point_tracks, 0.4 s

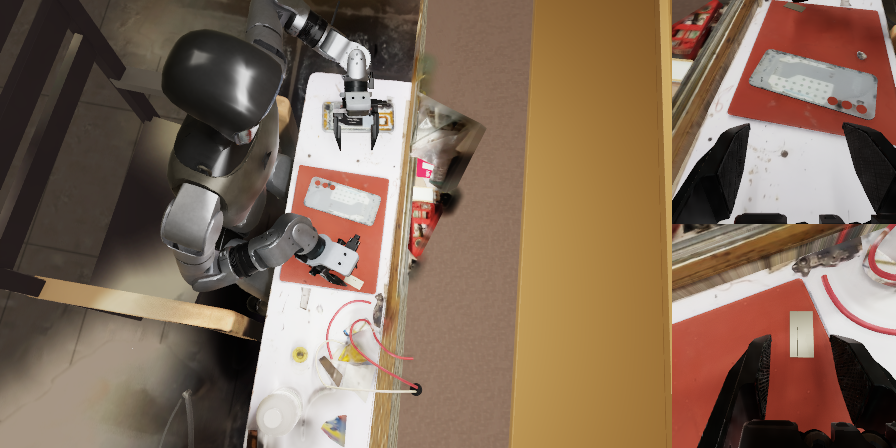R 26 102 1001, 60 53 60, -50 84 -24, 38. L 41 -167 1037, 1 96 28, -100 2 -3, 62. Camera 1024, 0 -28 -96
0: (311.8, 244.3, 0.929)
1: (355.6, 261.7, 1.008)
2: (341.7, 285.9, 0.994)
10: (355.4, 86.6, 1.004)
11: (336.1, 145.7, 1.036)
12: (374.9, 145.0, 1.038)

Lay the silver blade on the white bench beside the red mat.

0: (311.9, 244.5, 0.929)
1: (355.3, 263.1, 1.008)
2: (341.5, 286.8, 0.994)
10: (355.4, 86.6, 1.004)
11: (335.8, 145.7, 1.036)
12: (375.2, 145.1, 1.038)
